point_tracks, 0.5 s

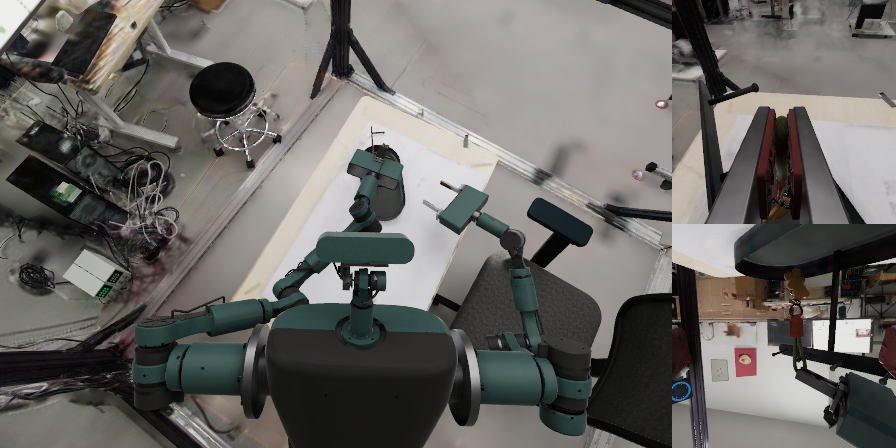R 327 -101 1152, -70 -52 49, -68 69 -24, 85. L 154 -240 1110, 34 -72 61, 93 36 -9, 4. Camera 1185, -1 -33 -95
0: (467.6, 211.6, 1.093)
1: (444.9, 182.8, 1.165)
2: (425.4, 204.3, 1.139)
10: (374.4, 172.0, 1.036)
11: (388.2, 149.6, 1.108)
12: (380.9, 147.0, 1.111)

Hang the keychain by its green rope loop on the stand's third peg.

0: (467.8, 210.9, 1.091)
1: (445.3, 181.7, 1.162)
2: (425.5, 203.4, 1.137)
10: (372.3, 172.2, 1.038)
11: (385.4, 149.7, 1.111)
12: (379.5, 147.6, 1.113)
